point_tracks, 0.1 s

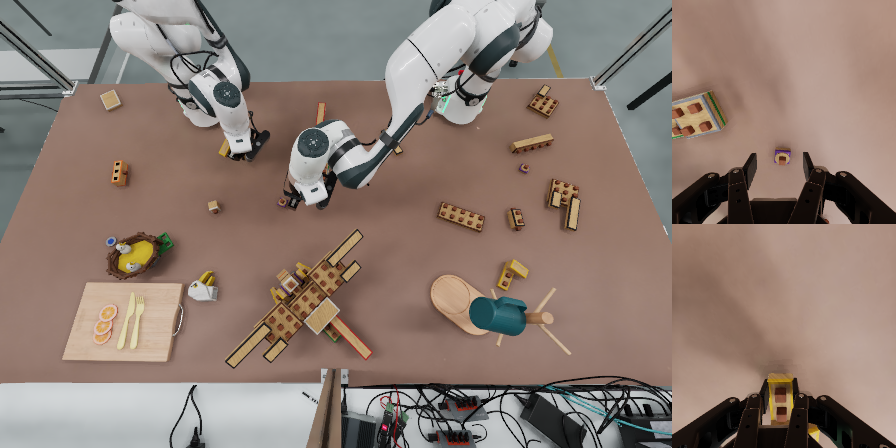R -358 -272 1062, -19 21 96, -48 83 -28, 31. L -133 -90 930, -24 25 94, -31 89 -32, 60. Camera 939, -2 -34 -94
0: (239.6, 138.5, 0.947)
1: (247.9, 149.2, 1.069)
2: (240.3, 159.2, 1.055)
10: (301.2, 183.7, 0.817)
11: (292.7, 207.7, 0.917)
12: (301.0, 187.6, 0.943)

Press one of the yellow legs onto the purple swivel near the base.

0: (237.4, 135.1, 0.928)
1: (243.1, 150.0, 1.045)
2: (240.4, 154.1, 1.039)
10: (320.5, 177.5, 0.808)
11: (311.2, 203.6, 0.907)
12: (317.1, 182.7, 0.933)
